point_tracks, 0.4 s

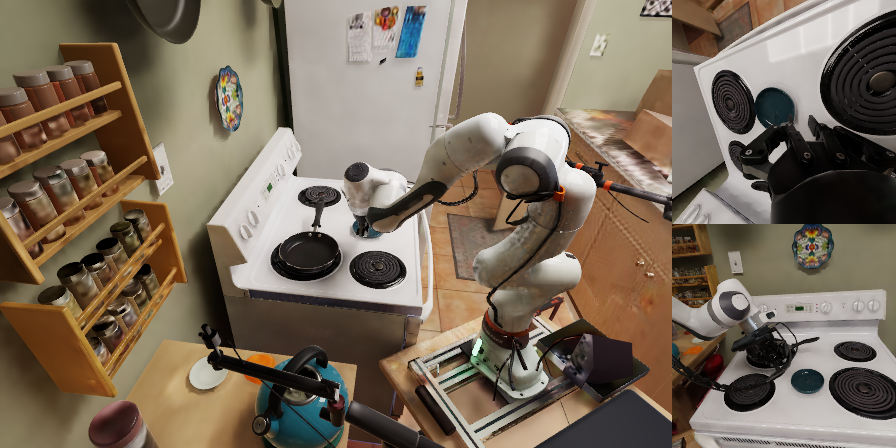R 110 18 1313, 16 48 87, -27 86 -43, 32. Camera 847, 0 -82 -58
0: (364.1, 212.0, 1.209)
1: (368.9, 222.7, 1.324)
2: (365.4, 235.5, 1.302)

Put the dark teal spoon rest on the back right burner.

0: (360.9, 212.6, 1.224)
1: (365.5, 223.6, 1.338)
2: (361.8, 236.2, 1.315)
